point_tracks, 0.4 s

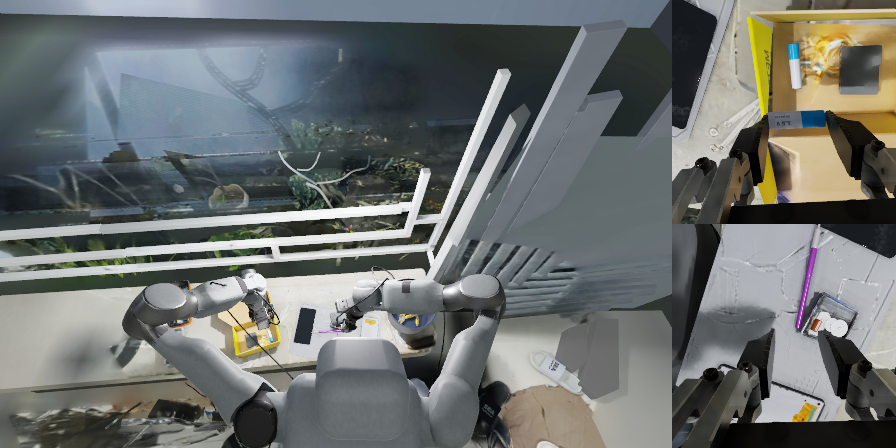R 23 398 1383, -24 54 80, -25 -83 49, 36. L -274 379 1396, 0 56 83, -93 30 -20, 43. Camera 1470, 1 -56 -83
0: (350.2, 316.1, 1.286)
1: (343.8, 333.6, 1.369)
2: (340.1, 319.6, 1.397)
10: (260.6, 309.8, 1.296)
11: (258.1, 323.5, 1.390)
12: (273.8, 317.9, 1.402)

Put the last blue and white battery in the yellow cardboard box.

0: (340.5, 316.6, 1.303)
1: (333.8, 332.3, 1.388)
2: (332.8, 321.5, 1.411)
10: (255.3, 313.5, 1.332)
11: (258.2, 324.9, 1.430)
12: (263.0, 323.0, 1.434)
